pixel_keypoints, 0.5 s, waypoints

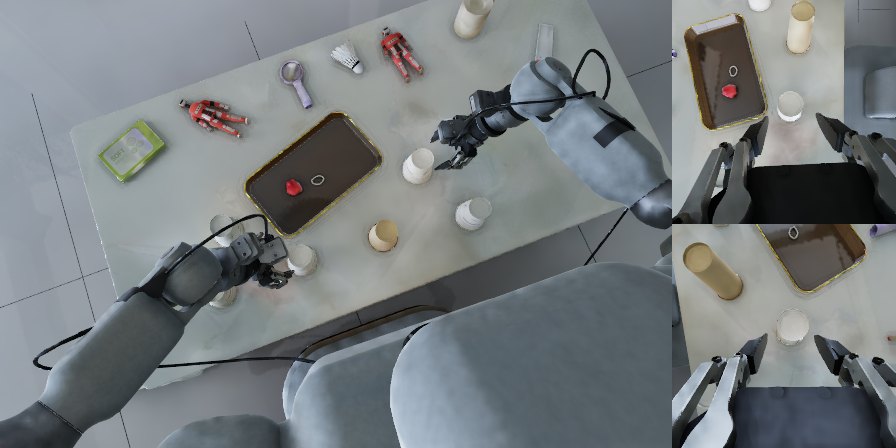R 225 -157 1099, -42 24 88, -15 -97 20, 66. L -109 72 1021, 37 -1 93, 47 86 -18, 65. Camera 1156, 0 -20 -98

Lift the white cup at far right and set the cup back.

R617377545589431541583383540 L418558500459579500438522501
